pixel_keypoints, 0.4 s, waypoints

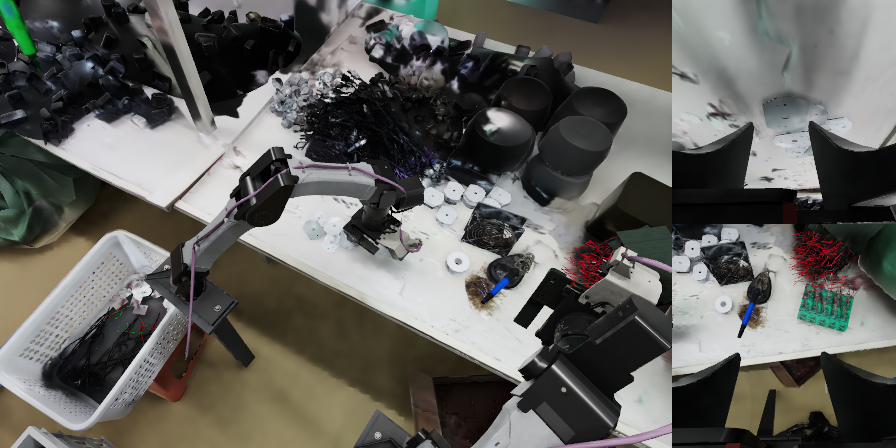R 352 144 602, 49 -29 82, 81 49 -32, 87. L 61 21 1027, -3 52 85, -66 63 -41, 60. Camera 908, 0 -53 -85

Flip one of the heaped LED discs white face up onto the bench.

R726707500 L526479508512530508530505506
